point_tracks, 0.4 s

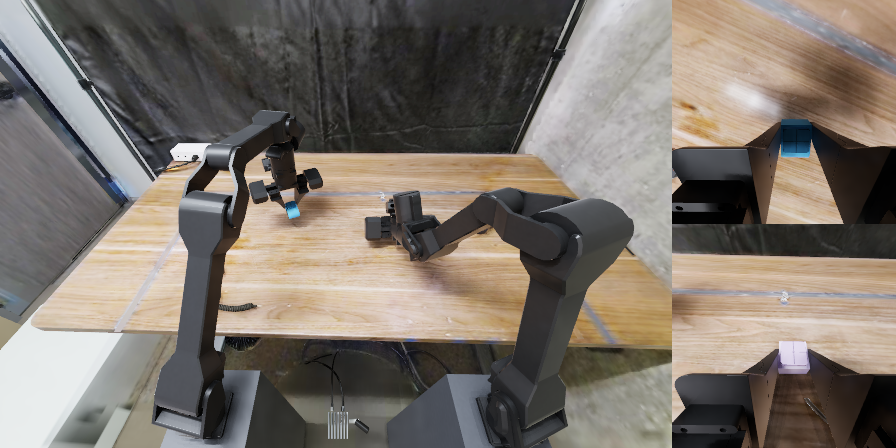R 169 -4 728, -2 -21 98, 100 -3 1, 28. L -133 -58 713, -4 61 79, 92 -28 27, 28. Camera 545, -1 -69 -72
0: (405.4, 232.5, 0.611)
1: (385.3, 222.9, 0.728)
2: (401.8, 222.3, 0.728)
10: (284.3, 171.1, 0.617)
11: (297.5, 201.5, 0.719)
12: (281.3, 205.8, 0.706)

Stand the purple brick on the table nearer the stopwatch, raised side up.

0: (405.5, 231.9, 0.609)
1: (381.5, 222.6, 0.726)
2: (406.0, 221.8, 0.726)
10: (284.3, 171.1, 0.617)
11: (295.6, 202.0, 0.717)
12: (283.2, 205.3, 0.708)
